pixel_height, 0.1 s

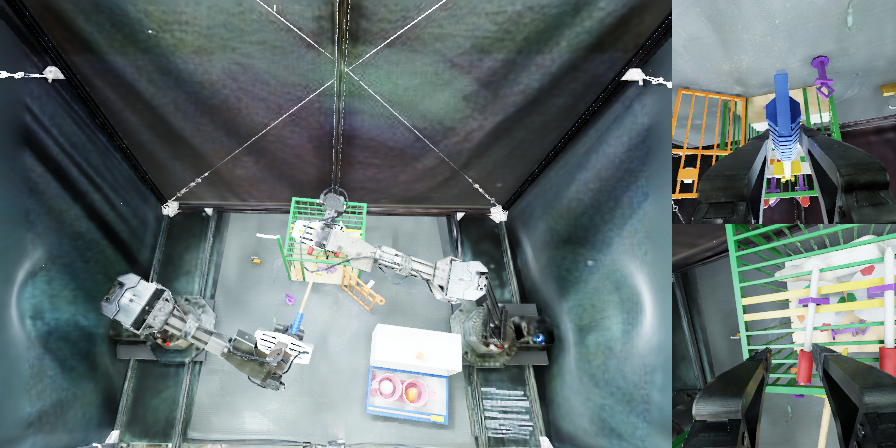R -48 978 434, -25 86 45, 93 35 -14, 30. L -92 1074 199, 17 84 52, -95 1 30, 20. Camera 1234, 2 90 44, 100 -2 0

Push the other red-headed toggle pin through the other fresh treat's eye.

R312236256500500500501 L290336156500505500480
